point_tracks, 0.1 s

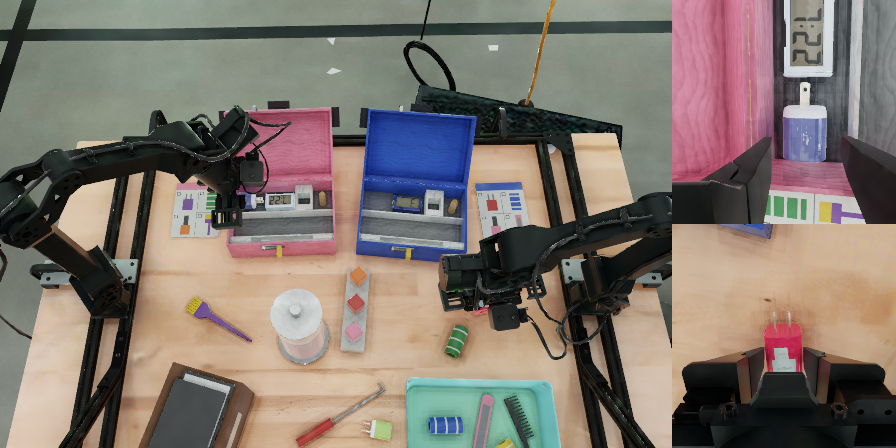R 275 144 1021, 2 43 90, 99 -14 4, 32. L -188 -62 1074, 22 24 95, 4 97 -26, 34. Camera 1033, -1 -42 -91
0: (497.7, 279.1, 0.912)
1: (468.5, 302.4, 1.020)
2: (495.5, 298.5, 1.022)
10: (215.4, 172.6, 0.961)
11: (241.3, 205.7, 1.067)
12: (241.3, 179.8, 1.081)

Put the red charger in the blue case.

0: (494.0, 266.8, 0.879)
1: (466.5, 289.8, 0.988)
2: (488.1, 289.2, 0.988)
10: (215.4, 172.6, 0.961)
11: (241.2, 205.5, 1.067)
12: (241.3, 180.1, 1.081)
